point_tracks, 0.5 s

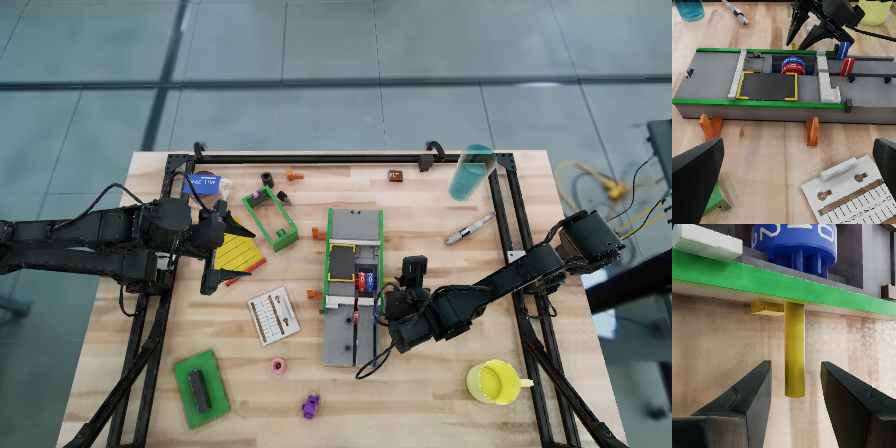R 151 146 921, -35 -24 90, 4 -97 -25, 26. L -183 63 789, 85 21 48, 1 91 -41, 80. Camera 937, -1 -42 -91
0: (426.7, 306.1, 0.812)
1: (397.7, 293.1, 0.926)
2: (399.2, 275.5, 0.915)
10: (187.4, 243.8, 0.731)
11: (245.6, 277.8, 0.768)
12: (249.6, 232.1, 0.809)

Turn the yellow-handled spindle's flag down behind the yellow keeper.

0: (426.5, 306.3, 0.812)
1: (398.2, 288.4, 0.923)
2: (398.8, 280.7, 0.918)
10: (187.3, 243.9, 0.731)
11: (245.6, 278.0, 0.768)
12: (249.6, 231.9, 0.810)
